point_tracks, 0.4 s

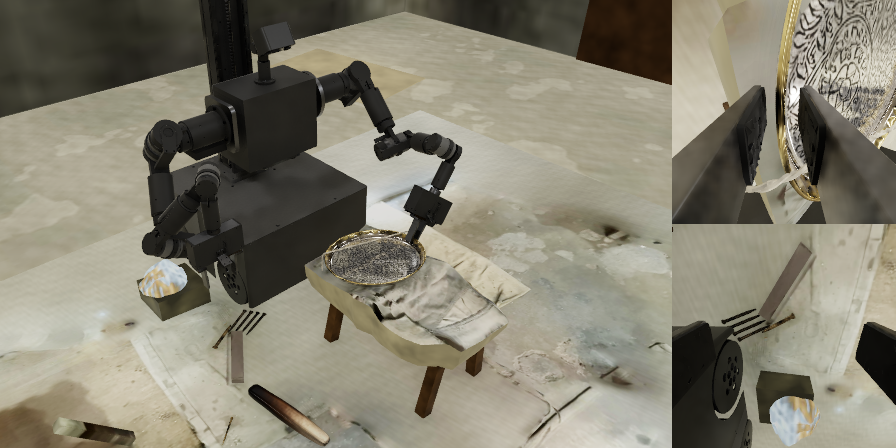R -335 152 1716, 1 82 57, -75 38 -54, 86. L 244 46 1894, -43 90 10, -70 -26 -67, 18. Camera 1425, 0 -83 -56
0: (215.5, 243.1, 1.648)
1: (236.0, 268.6, 1.745)
2: (204.8, 284.3, 1.687)
10: (428.7, 204.6, 1.882)
11: (408.4, 236.9, 1.881)
12: (415.6, 239.8, 1.907)

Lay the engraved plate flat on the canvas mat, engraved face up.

0: (215.5, 243.0, 1.648)
1: (236.0, 268.6, 1.745)
2: (204.8, 284.3, 1.687)
10: (428.8, 205.2, 1.883)
11: (408.9, 237.6, 1.883)
12: (415.3, 240.2, 1.906)
